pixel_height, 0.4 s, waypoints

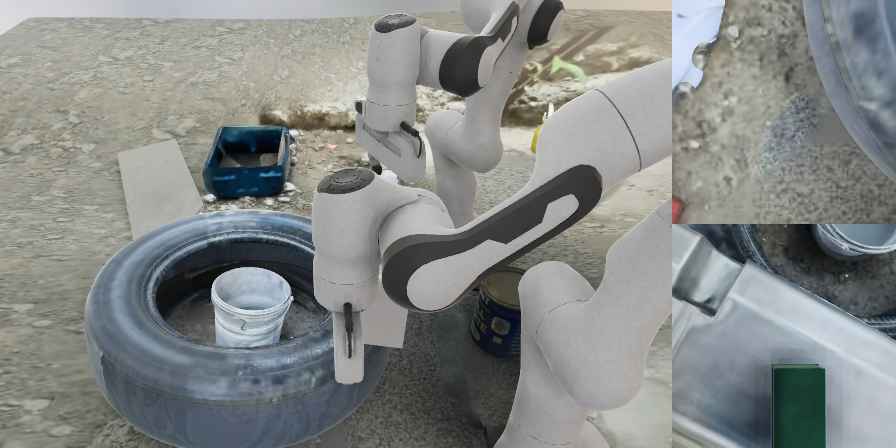R 97 459 902, 1 100 -1, -41 1 91, 76. L 15 579 575, 1 100 -2, -3 2 100, 78. Camera 897, 0 53 85, 100 0 0

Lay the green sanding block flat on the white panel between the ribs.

R392170452501500500502
